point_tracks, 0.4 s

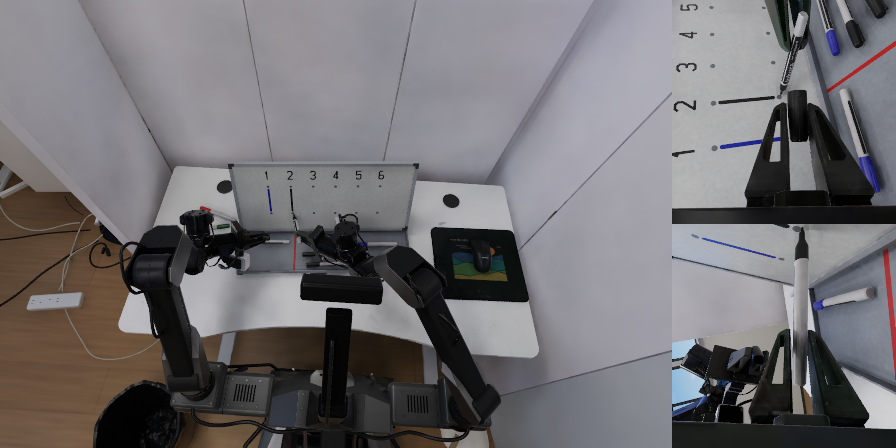R -105 34 1074, -82 -29 49, 19 66 72, 13. L -208 37 1033, 84 -16 52, -16 84 51, 15. Camera 1059, 3 -51 -86
0: (333.8, 249.0, 1.016)
1: (298.7, 232.0, 1.063)
2: (301.7, 239.2, 1.086)
10: (219.3, 245.1, 0.971)
11: (261.8, 242.2, 1.042)
12: (262.5, 232.1, 1.024)

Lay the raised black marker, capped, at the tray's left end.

0: (345.7, 254.7, 0.995)
1: (306.8, 244.4, 1.039)
2: (309.5, 247.4, 1.056)
10: (219.3, 245.1, 0.971)
11: (261.9, 240.1, 1.038)
12: (262.3, 234.3, 1.028)
